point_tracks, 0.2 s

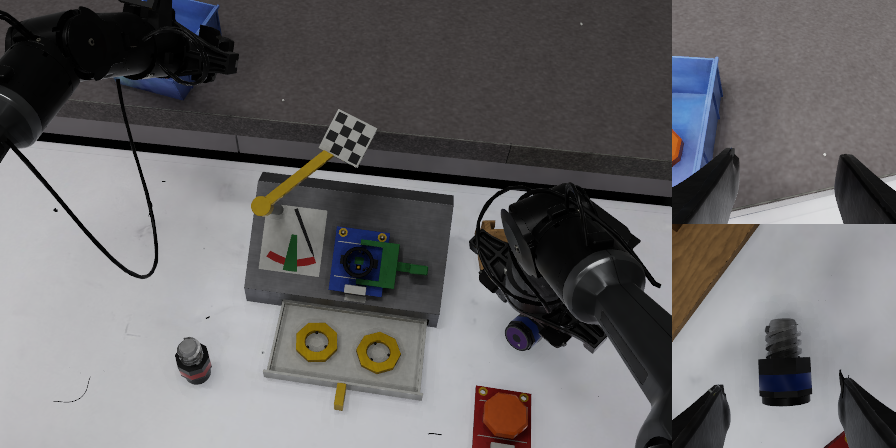R 210 92 780, 20 42 89, 65 62 -44, 56. L -146 -197 800, 37 -25 89, 91 28 -30, 50. Camera 758, 0 -58 -81
0: (538.5, 269.4, 0.674)
1: (506.2, 287.3, 0.797)
2: (561.2, 334.8, 0.764)
10: (134.8, 47.9, 0.693)
11: (230.4, 50.5, 0.790)
12: (175.6, 37.2, 0.811)

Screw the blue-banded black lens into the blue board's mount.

0: (549.1, 263.1, 0.679)
1: (503.1, 289.6, 0.799)
2: (557.6, 338.4, 0.767)
10: (134.8, 47.9, 0.693)
11: (230.4, 50.6, 0.790)
12: (175.7, 37.3, 0.811)
